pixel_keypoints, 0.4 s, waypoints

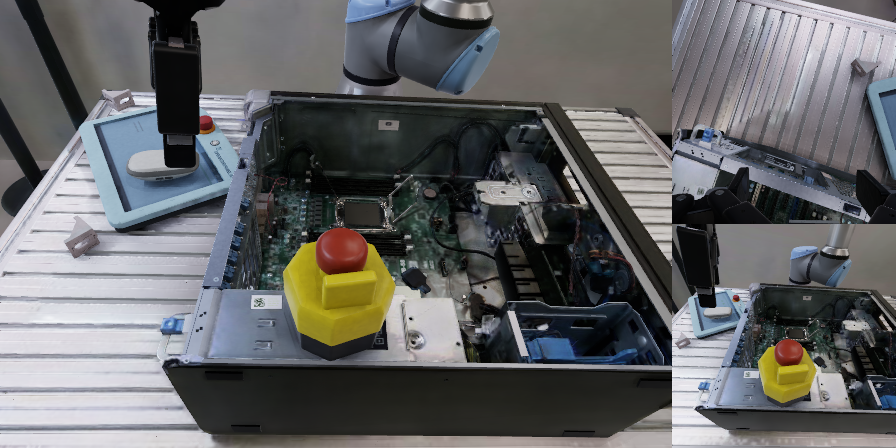R -140 -78 367, -20 73 65, -29 -68 67, 88. Camera 480, 5 -69 -73

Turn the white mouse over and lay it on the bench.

R215233845296406819307334773
